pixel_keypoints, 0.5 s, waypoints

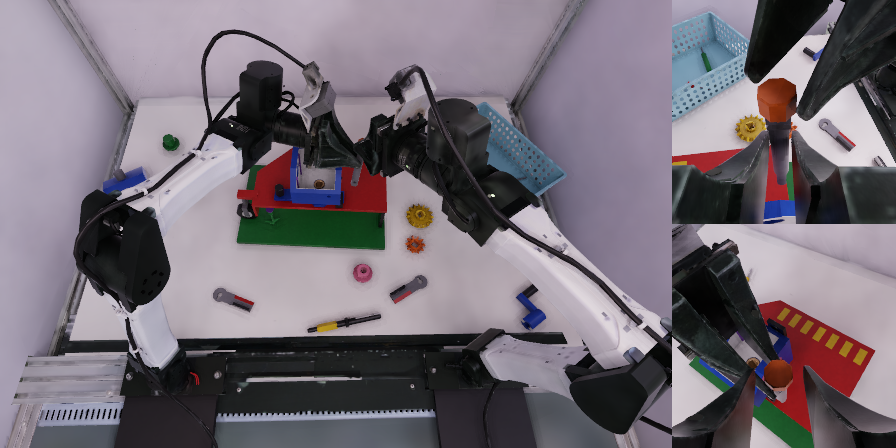R 57 -142 645, -57 -57 59, 82 -46 35, 35. L 36 -123 692, 98 21 1, -18 85 -50, 14. Camera 837, 1 -47 -88

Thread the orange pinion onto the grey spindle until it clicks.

R582428498519385496546366499 L456378497519405505520394495
